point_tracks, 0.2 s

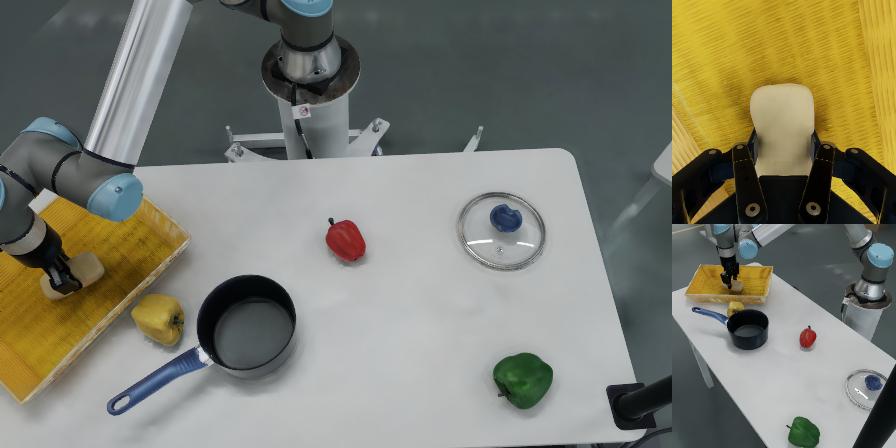R -502 96 1056, 4 47 88, -53 -74 42, 53. Camera 996, -4 -47 -88
0: (38.9, 247.0, 0.950)
1: (77.5, 289.8, 1.040)
2: (64.8, 259.9, 1.071)

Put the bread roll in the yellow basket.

0: (41.5, 249.1, 0.958)
1: (76.0, 283.2, 1.056)
2: (70.2, 269.5, 1.070)
